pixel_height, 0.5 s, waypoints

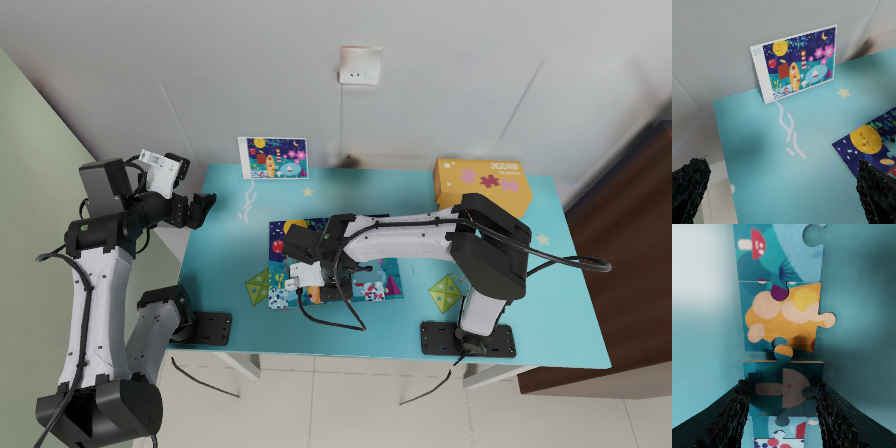R 2 796 288, -3 100 1, -8 -2 100, 44. L -290 628 438, 36 57 74, 90 -1 -43, 94. Camera 826, 1 87 50, 100 -1 0

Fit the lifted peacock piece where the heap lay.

R334290027500500500487 L193191198
